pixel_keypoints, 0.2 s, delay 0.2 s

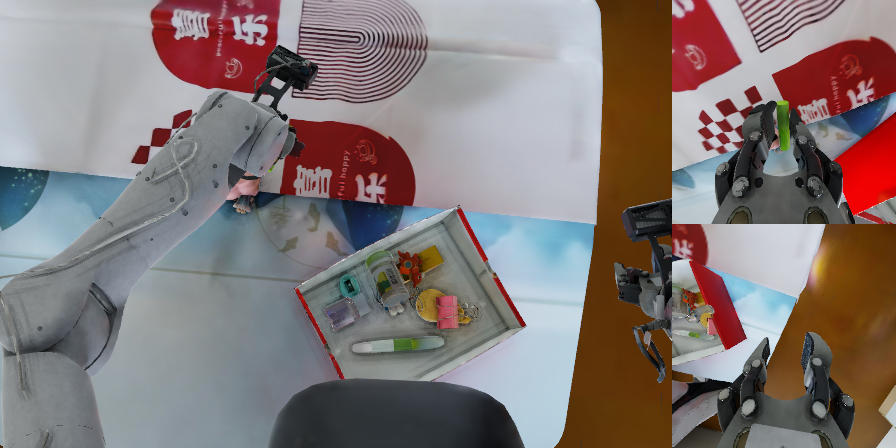R 401 56 1104, -11 -31 94, 98 -21 4, 46. L -80 -132 1261, 15 -9 99, 88 47 -9, 15. Camera 1287, 0 -19 -98

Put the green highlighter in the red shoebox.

R842617500777570500820555500 L428365484454373486442363485
